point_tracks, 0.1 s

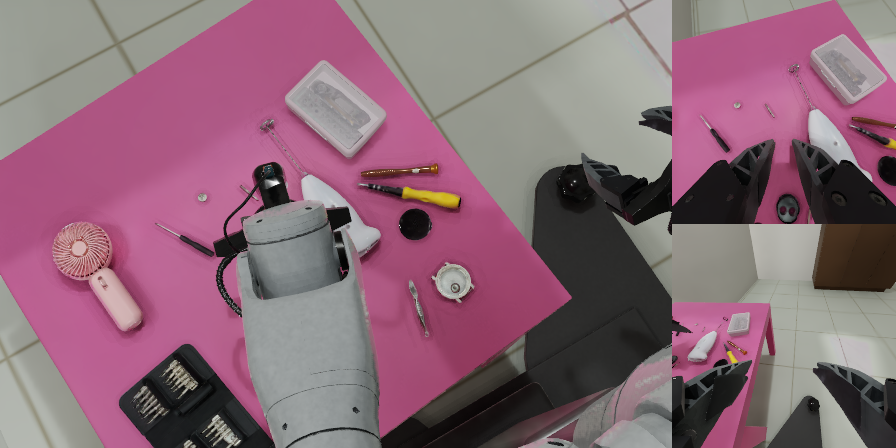R 304 -86 1025, -51 -46 73, 79 -58 19, 79. L -69 -5 1126, -12 -16 98, 96 -25 8, 20. Camera 1133, 0 -27 -96
0: (709.9, 192.2, 0.937)
1: (586.3, 169.9, 1.016)
2: (654.6, 117.8, 1.034)
10: (284.3, 237.7, 1.008)
11: (293.7, 215.2, 1.127)
12: (260.5, 223.8, 1.124)

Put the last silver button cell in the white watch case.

10: (255.3, 224.3, 1.013)
11: (266.3, 202.9, 1.133)
12: (232.2, 213.2, 1.129)
